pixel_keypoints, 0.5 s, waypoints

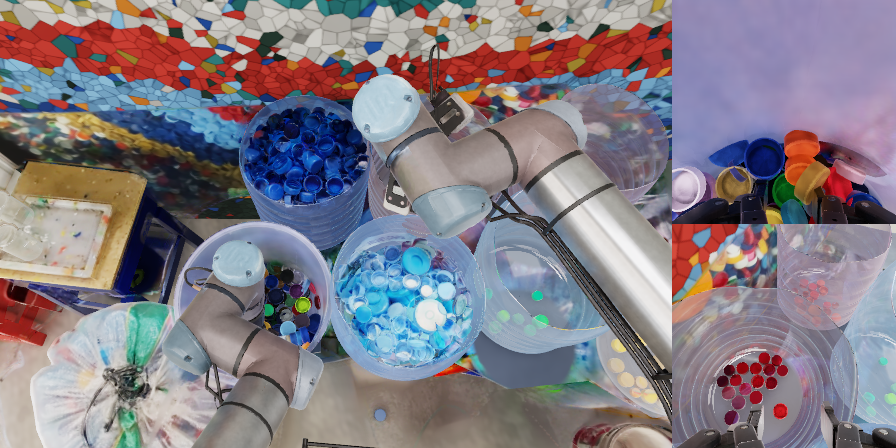R 179 -92 773, 40 13 91, 53 77 -35, 50. L -184 238 906, -12 58 80, -89 -42 17, 37. Camera 1005, 0 -38 -92

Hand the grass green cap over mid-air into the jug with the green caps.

R585385462577408474604454468 L408634494407668491416675498
